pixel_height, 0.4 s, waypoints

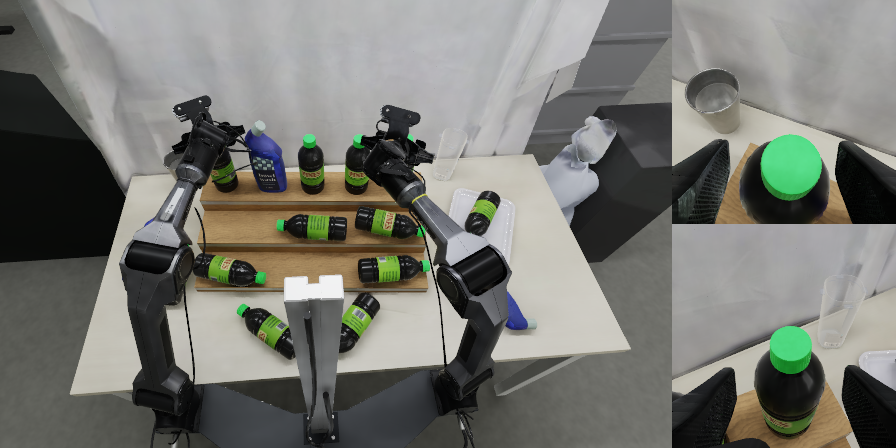R 158 640 656, 32 55 77, 93 -1 -38, 61. L -310 665 697, -31 66 68, 91 -1 42, 61. Camera 976, 0 83 56, 100 0 0

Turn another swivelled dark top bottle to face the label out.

R402144336500500500501 L213138313500519501501
